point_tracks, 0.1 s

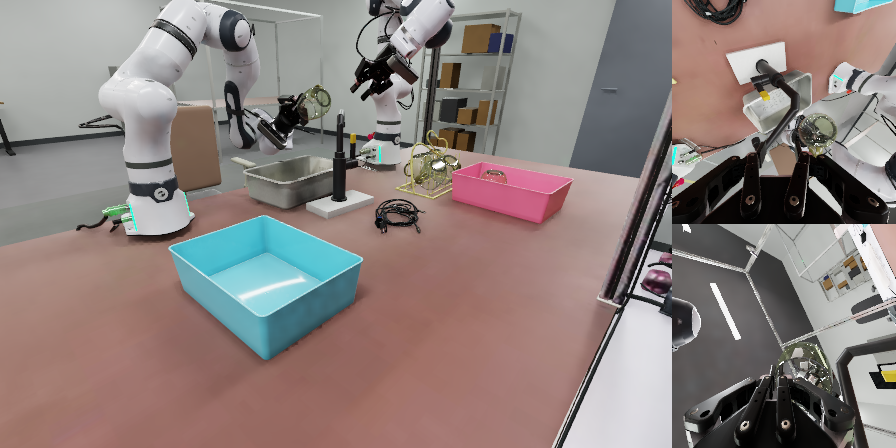R -112 -411 1126, 48 -28 -83, 70 69 17, 8. L 75 -425 1117, -66 56 50, -69 -21 -69, 46. Camera 429, 1 -91 -40
0: (288.2, 118.0, 1.226)
1: (298.6, 94.9, 1.124)
2: (304.6, 101.3, 1.129)
10: (386.3, 63.5, 1.057)
11: (352.3, 87.9, 1.094)
12: (365.5, 97.4, 1.139)

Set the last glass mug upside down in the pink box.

0: (288.9, 121.0, 1.229)
1: (300.9, 98.8, 1.130)
2: (305.2, 103.4, 1.133)
10: (374.9, 59.5, 1.044)
11: (339.3, 80.2, 1.090)
12: (353.6, 92.2, 1.131)
